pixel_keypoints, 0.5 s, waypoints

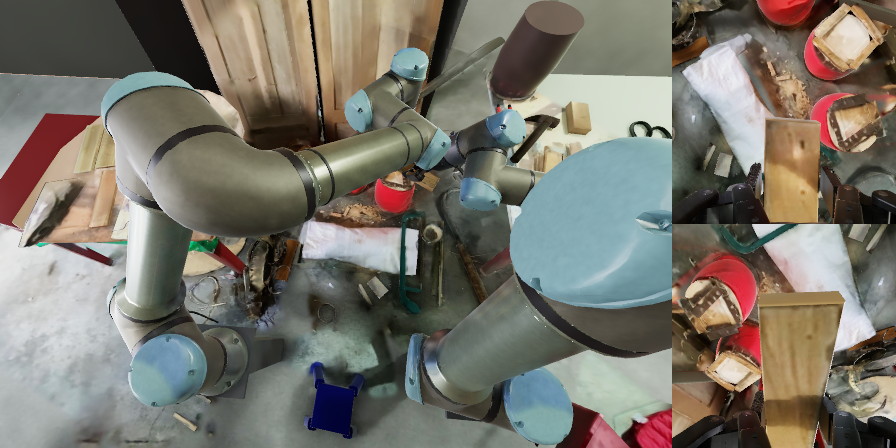R 226 -168 814, -38 7 92, -59 76 -29, 45. L 161 -211 837, 3 38 92, 60 -75 29, 52. Camera 1292, -4 -39 -92

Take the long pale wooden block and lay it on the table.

R602400500576414493571422507 L558347464559377473543406465
